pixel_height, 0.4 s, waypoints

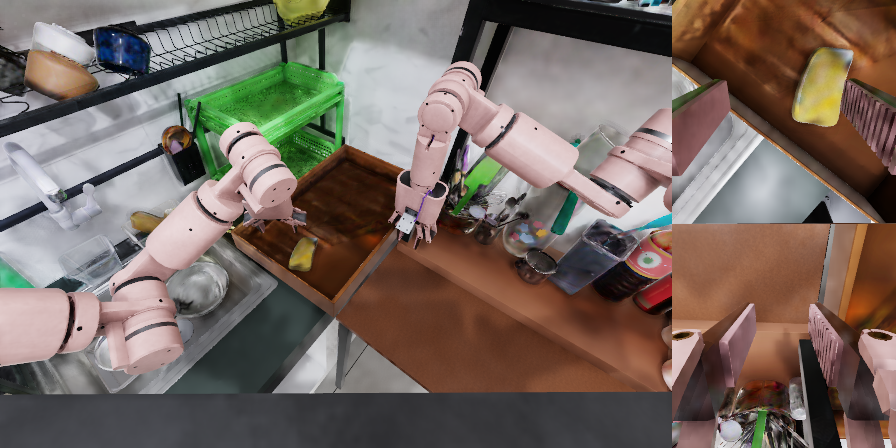R 178 516 418, 10 99 14, -80 0 59, 35. L -123 526 452, -1 94 35, 100 0 3, 70. Base. Camera 711, 2 75 67, 100 -2 0

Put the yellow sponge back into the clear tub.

R409239195500500500501 L301235146483521499501 B500500500
